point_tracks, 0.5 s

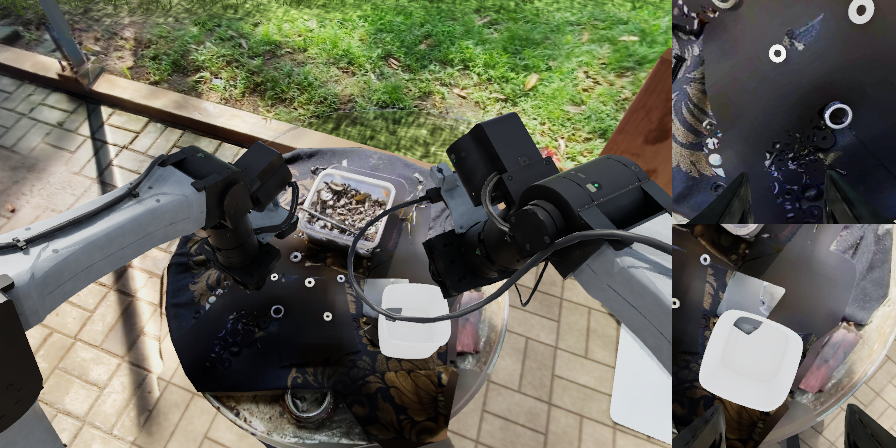R 152 51 543, -9 26 96, 94 -29 17, 59. L -134 81 671, 1 52 86, 82 48 -30, 37. Camera 696, 0 -56 -83
0: (500.7, 244.5, 0.428)
1: (428.3, 274.4, 0.537)
2: (484.7, 255.0, 0.550)
10: (233.2, 238.4, 0.569)
11: (263.7, 285.9, 0.663)
12: (235.7, 266.8, 0.680)

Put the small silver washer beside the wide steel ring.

0: (588.9, 250.2, 0.400)
1: (495.5, 271.3, 0.514)
2: (559.2, 259.7, 0.520)
10: (275.2, 239.7, 0.612)
11: (296.0, 288.5, 0.701)
12: (271.3, 269.1, 0.721)
